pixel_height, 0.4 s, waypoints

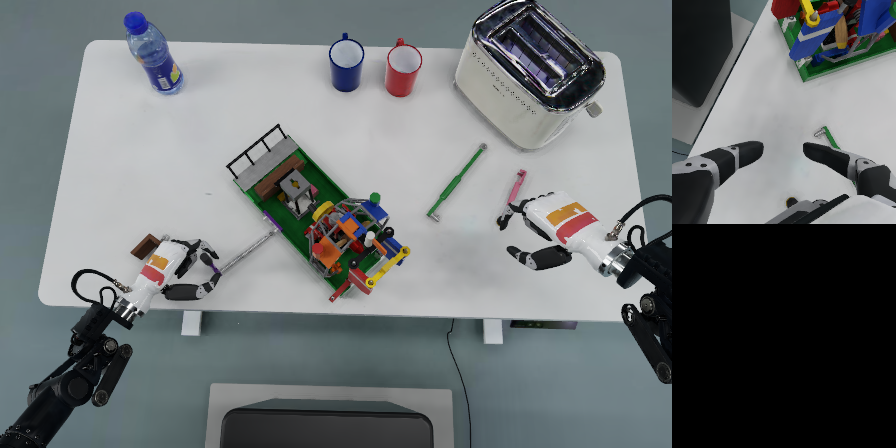R 271 798 219, -54 84 0, -34 -22 91, 28, tips -8 107 204, -9 158 208, -16 119 145, -37 123 145, -55 128 144. L -230 960 206, 87 49 4, 6 -18 98, 31, tips -16 119 185, -11 177 185, 1 134 131, 21 141 129, 39 150 128. Camera 1023, 0 96 29, 100 0 0

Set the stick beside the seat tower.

R506238225500500500504t500501500i500500500m500500500 L214267064500500501469t500512497i501488494
